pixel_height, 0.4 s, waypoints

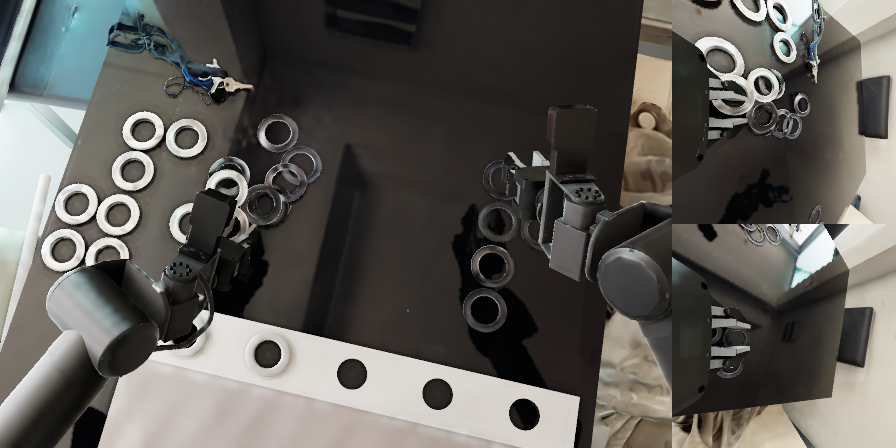R 264 842 309, -3 75 66, 100 -1 6, 30. L -148 946 239, 26 75 61, 92 1 -40, 30. Camera 968, 0 97 25, 100 0 0

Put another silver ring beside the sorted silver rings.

R525164126500500500501 L242230021500500499470
